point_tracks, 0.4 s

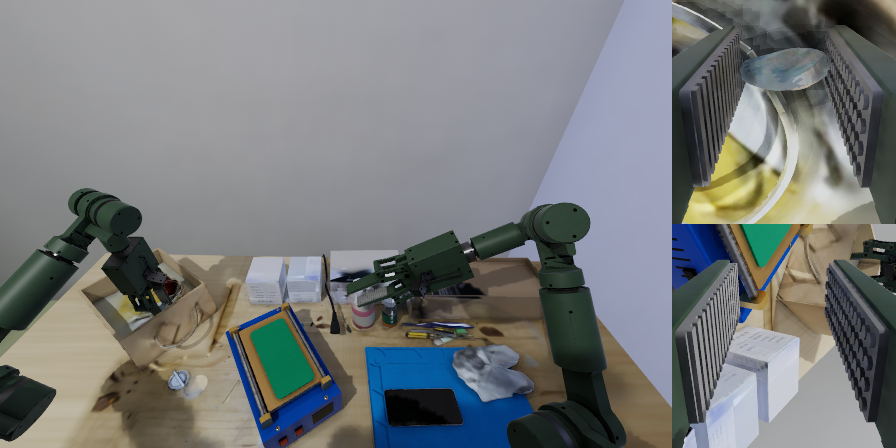R 46 142 589, -86 41 30, -51 -70 -51, 34. L -455 218 762, -1 75 67, 0 67 -75, 31. Base. Camera 696, -1 -81 -59
0: (414.8, 272.6, 0.553)
1: (364.9, 301.4, 0.602)
2: (352.5, 286.0, 0.575)
10: (142.3, 278.9, 0.682)
11: (158.0, 316.0, 0.743)
12: (166.6, 298.9, 0.781)
base: (0.000, 0.000, 0.000)

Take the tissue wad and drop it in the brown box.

0: (414.7, 272.6, 0.553)
1: (365.1, 301.8, 0.603)
2: (352.2, 285.8, 0.575)
10: (142.2, 278.9, 0.682)
11: (156.3, 319.0, 0.736)
12: (167.9, 296.1, 0.787)
